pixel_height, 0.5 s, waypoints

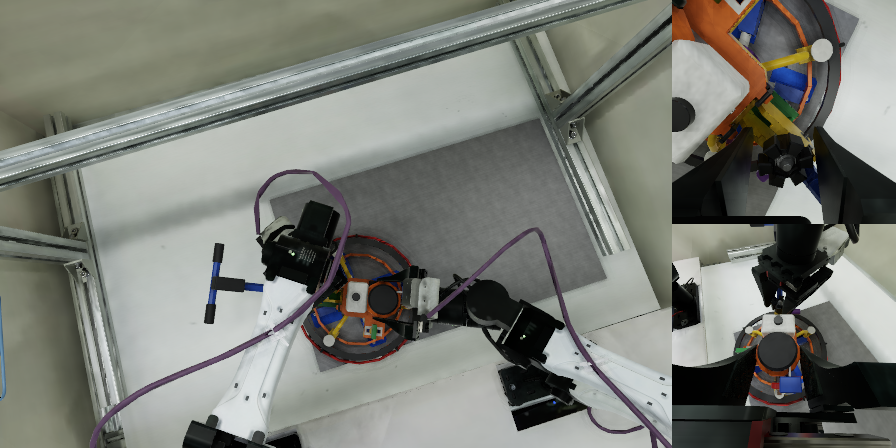R 80 806 22, -96 27 11, 11 -3 99, 62. L -29 840 29, -2 100 -3, -77 -3 -64, 51. Camera 956, 0 98 19, 100 0 0

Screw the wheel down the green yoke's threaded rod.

R382300151500500500459 L319295127505445499457
